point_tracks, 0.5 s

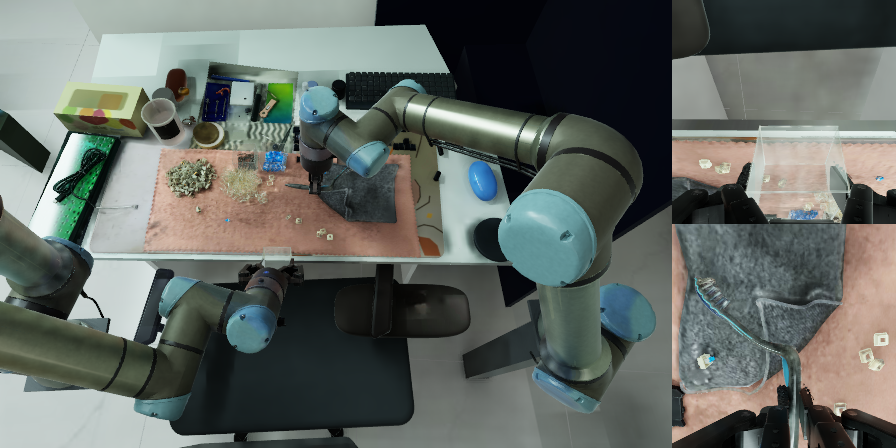R -53 -94 1091, -7 44 90, -2 90 -44, 11. L -137 93 1004, 1 -27 96, -100 -2 1, 64. Camera 1031, 0 -41 -91
0: (316.5, 160.2, 0.984)
1: (315.3, 181.8, 1.098)
2: (314.8, 192.3, 1.085)
10: (269.0, 284.2, 0.888)
11: (259.5, 263.3, 1.004)
12: (295.4, 264.0, 1.003)

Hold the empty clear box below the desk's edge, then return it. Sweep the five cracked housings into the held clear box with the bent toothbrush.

0: (288.5, 160.5, 0.980)
1: (290.5, 183.9, 1.093)
2: (286.3, 189.7, 1.084)
10: (288.7, 306.8, 0.978)
11: (281.8, 285.3, 1.094)
12: (306.7, 285.8, 1.093)
